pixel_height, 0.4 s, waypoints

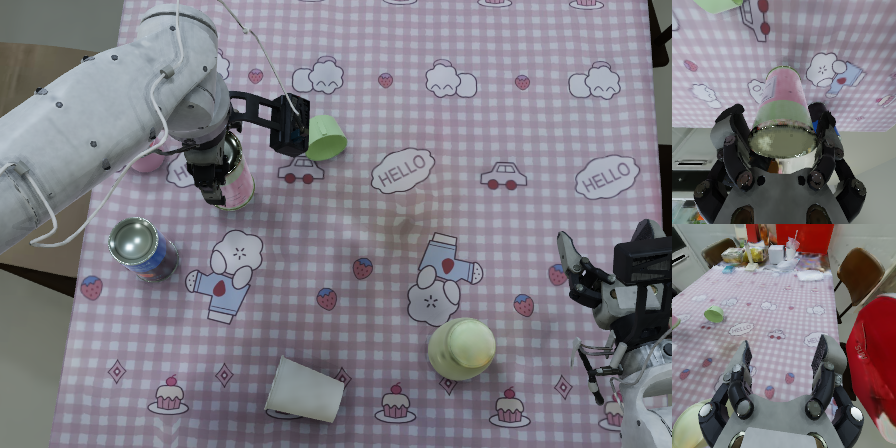R 307 724 201, -13 26 96, 99 0 13, 88. L -153 790 310, 0 100 0, 0 0 -100, 91. Camera 924, 0 96 28, 100 0 0

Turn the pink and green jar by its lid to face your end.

R601231200500500500501 L217174134499534500459
